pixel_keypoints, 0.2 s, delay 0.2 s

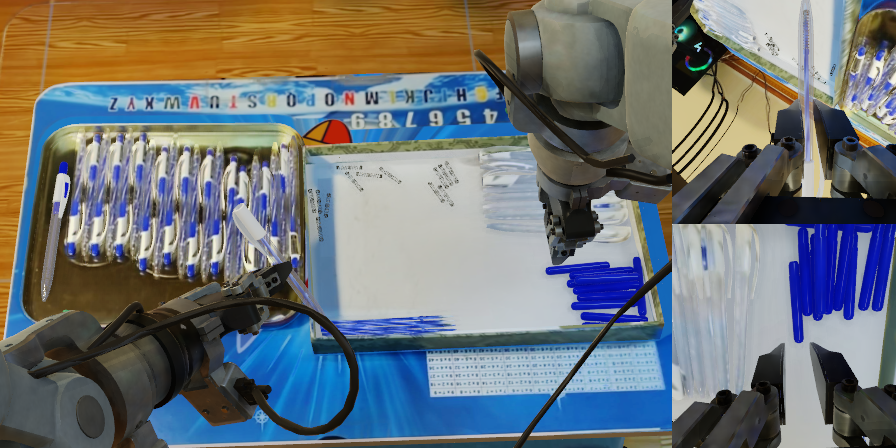R 202 24 1006, 8 51 86, 8 85 -51, 18. L -47 39 917, 49 -32 81, -79 23 57, 9. Camera 916, 0 -51 -86

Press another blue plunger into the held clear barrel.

R735436503718512504726572501 L360652500436573497454566503
